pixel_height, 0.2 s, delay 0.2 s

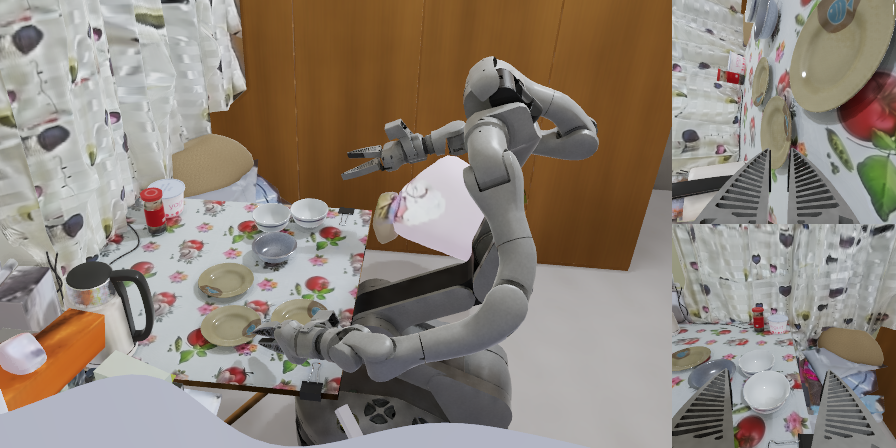R 36 1043 1837, -92 35 14, 15 0 99, 119. L -184 1194 1259, -67 46 59, 44 88 -20, 24. Camera 1251, 0 56 83, 100 0 0

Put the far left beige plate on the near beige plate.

R348165208500500500499 L259336052492507504499
